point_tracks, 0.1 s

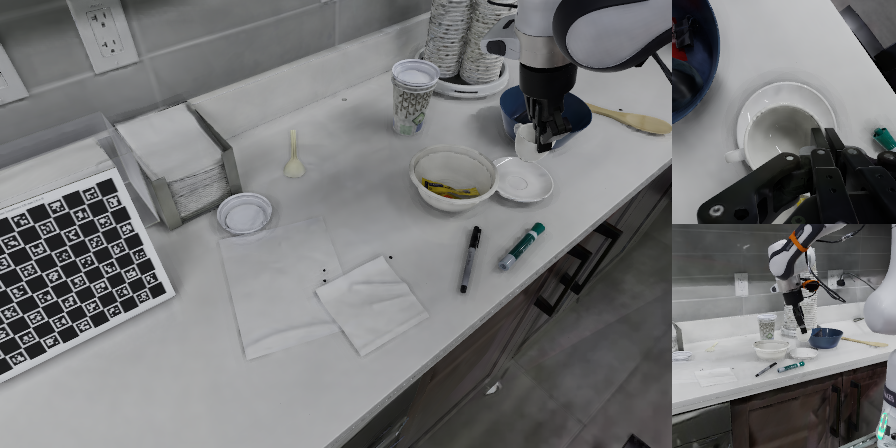R 339 -132 751, 29 61 74, 8 75 -65, 6. Camera 579, 1 -68 -74
0: (547.2, 81.3, 0.663)
1: (540.6, 138.0, 0.760)
2: (546.5, 148.1, 0.743)

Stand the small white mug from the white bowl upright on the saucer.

0: (545.4, 87.5, 0.667)
1: (540.1, 141.8, 0.765)
2: (544.3, 150.0, 0.752)
